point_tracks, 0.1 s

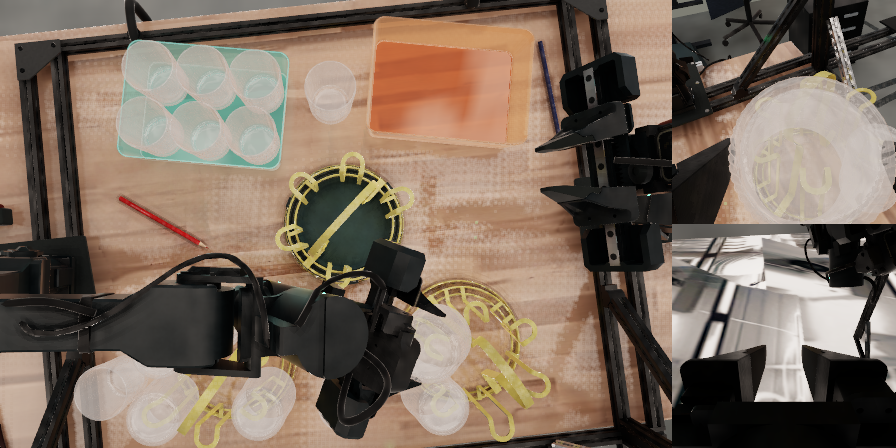R 179 -46 395, -91 8 -42, 11 99 -5, 29. L 91 128 498, 83 28 48, -33 94 3, 71. Camera 799, 1 -4 -100
0: (641.7, 165.2, 0.445)
1: (546.1, 140.1, 0.396)
2: (554.0, 198.6, 0.393)
10: (326.6, 325.6, 0.440)
11: (408.1, 386.2, 0.499)
12: (437.2, 305.1, 0.497)

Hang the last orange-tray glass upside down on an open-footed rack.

0: (641.4, 165.2, 0.445)
1: (545.7, 139.8, 0.396)
2: (553.7, 199.0, 0.394)
10: (347.6, 334.7, 0.434)
11: (415.6, 388.0, 0.505)
12: (443.7, 321.2, 0.505)
